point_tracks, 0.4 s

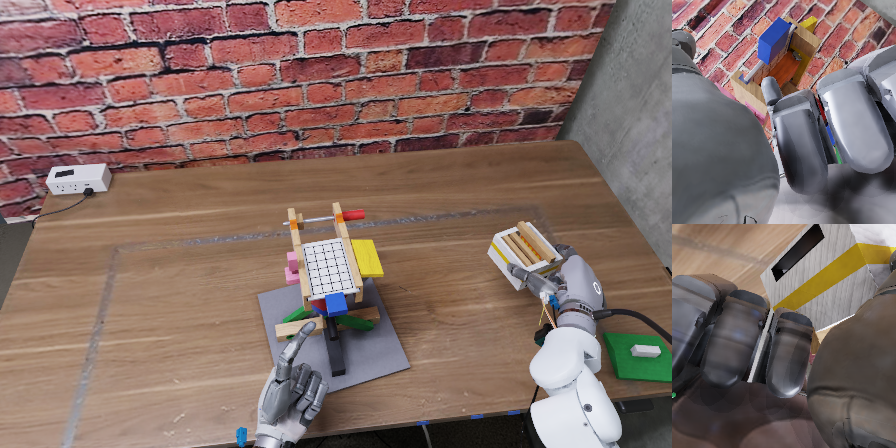R 362 79 865, -28 -3 96, -92 28 -26, 75, tips -68 -124 232, -69 -218 231, -26 -147 133, -5 -150 127, 11 -158 120. L -44 175 704, 57 -77 -28, 28 -14 95, 58, tips -80 135 218, -79 204 218, -34 149 119, -14 153 120, 4 157 115. Camera 873, 0 -65 -76
0: (581.9, 275.3, 0.750)
1: (551.6, 258.5, 0.877)
2: (509.9, 274.2, 0.852)
3: (-0.068, -0.124, 0.232)
4: (-0.069, -0.218, 0.231)
5: (-0.026, -0.147, 0.133)
6: (-0.005, -0.150, 0.127)
7: (0.011, -0.158, 0.120)
10: (265.4, 392.9, 0.738)
11: (315.5, 330.6, 0.741)
12: (297.8, 350.0, 0.667)
13: (-0.080, 0.135, 0.218)
14: (-0.079, 0.204, 0.218)
15: (-0.034, 0.149, 0.119)
16: (-0.014, 0.153, 0.120)
17: (0.004, 0.157, 0.115)

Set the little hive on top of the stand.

0: (568.0, 250.9, 0.712)
1: (514.8, 243.2, 0.829)
2: (496.8, 258.8, 0.807)
5: (-0.026, -0.147, 0.132)
10: (265.5, 393.0, 0.738)
11: (315.8, 330.6, 0.742)
12: (297.7, 350.4, 0.666)
13: (-0.080, 0.136, 0.218)
14: (-0.079, 0.203, 0.218)
15: (-0.034, 0.149, 0.120)
